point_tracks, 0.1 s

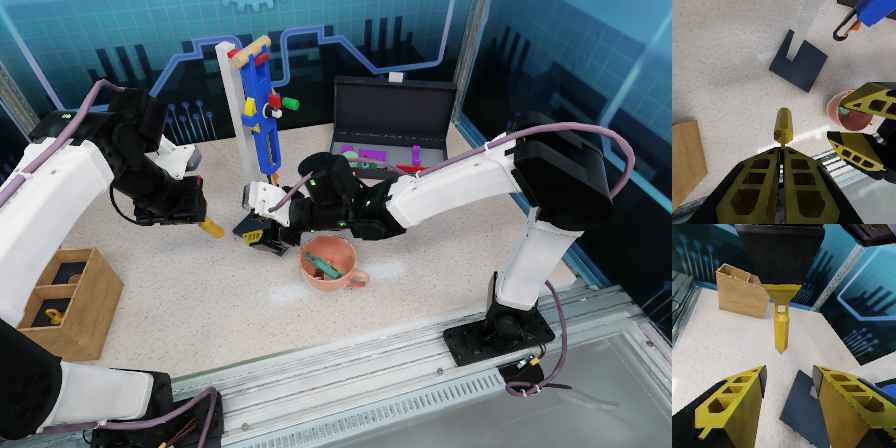R -151 -5 679, -92 8 39, 3 -96 29, 49. L -236 -12 639, 17 34 93, 99 -7 -15, 4. Camera 694, 0 -66 -75
0: (311.2, 214.9, 0.632)
1: (249.2, 240.0, 0.669)
2: (253.0, 202.9, 0.689)
10: (151.3, 186.2, 0.528)
11: (202.1, 216.4, 0.637)
12: (188.8, 217.5, 0.641)

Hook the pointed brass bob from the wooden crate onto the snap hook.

0: (311.2, 214.9, 0.632)
1: (249.2, 240.1, 0.669)
2: (253.0, 202.7, 0.689)
10: (158.4, 187.4, 0.531)
11: (209.3, 214.0, 0.641)
12: (198.6, 214.4, 0.645)
